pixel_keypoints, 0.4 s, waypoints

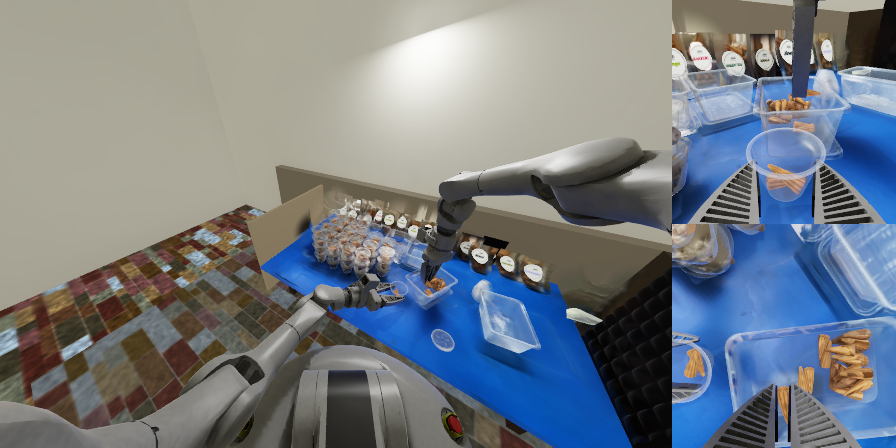R 364 224 759, 0 84 54, 94 -19 29, 11. L 247 280 766, 88 10 47, 36 50 -79, 53. Base. Camera 693, 0 -84 -54

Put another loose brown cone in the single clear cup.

R588543477577578482581576478 L537605500565611506556594494 B500500500
